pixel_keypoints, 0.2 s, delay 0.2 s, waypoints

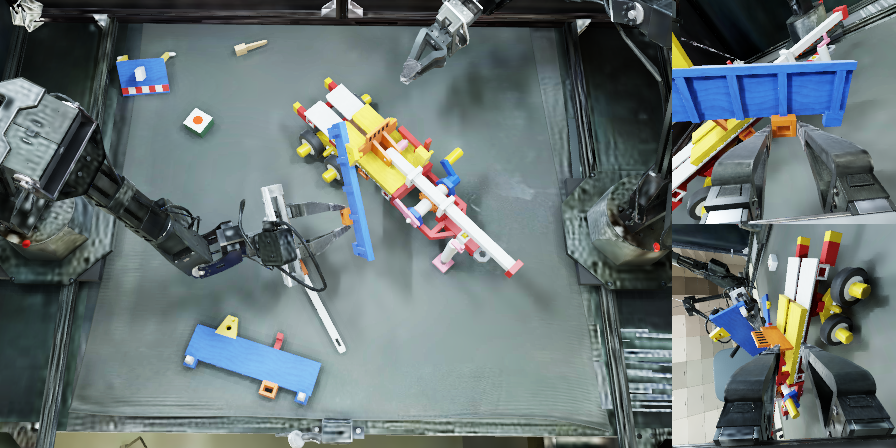R 114 -239 1012, -74 66 12, 16 1 99, 18. L 6 -9 966, 94 -24 24, 22 97 12, 24. Camera 993, 0 -35 -93

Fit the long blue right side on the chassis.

R627200500569272498570282502 L433528519504485514498469520
